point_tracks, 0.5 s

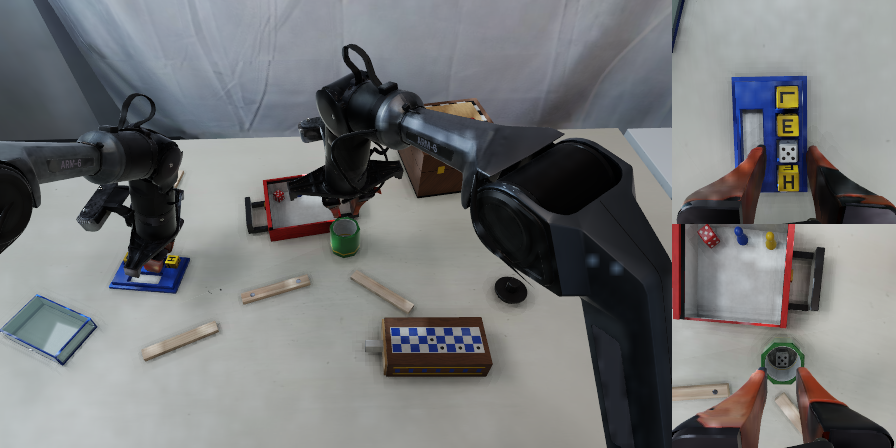R 13 -29 693, -1 50 87, 97 -20 13, 19. L -289 52 726, -24 63 74, 16 -72 67, 33. Camera 592, -3 -68 -73
0: (347.3, 157.1, 0.589)
1: (332.1, 208.0, 0.691)
2: (356.7, 202.9, 0.696)
10: (153.4, 207.2, 0.637)
11: (164.9, 243.6, 0.744)
12: (151.0, 268.7, 0.708)

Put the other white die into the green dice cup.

0: (349.2, 152.6, 0.581)
1: (332.8, 204.6, 0.682)
2: (357.4, 199.5, 0.688)
10: (151.5, 208.9, 0.640)
11: (164.0, 245.0, 0.746)
12: (150.9, 270.1, 0.711)
